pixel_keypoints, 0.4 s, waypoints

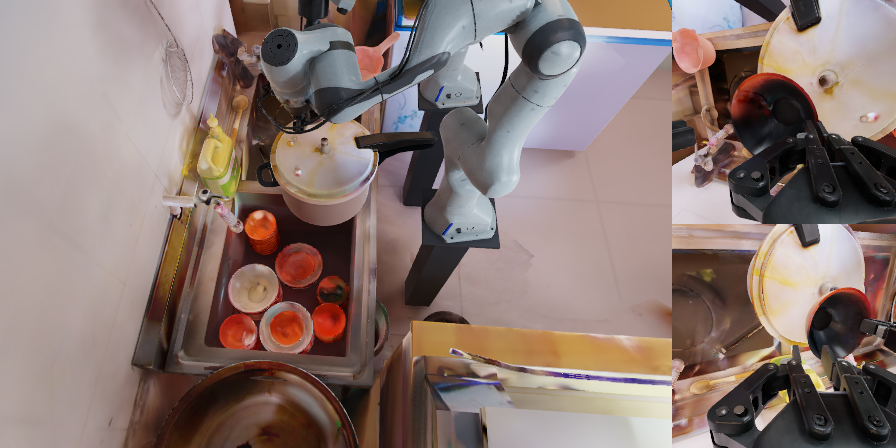R -66 -420 1119, -8 75 66, -10 65 -76, 29. L -78 -273 1098, 7 11 99, -11 99 -11, 7. Camera 1211, 1 -46 -89

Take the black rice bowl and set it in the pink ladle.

R477185494477253496474266491 L463304497468337498469326497
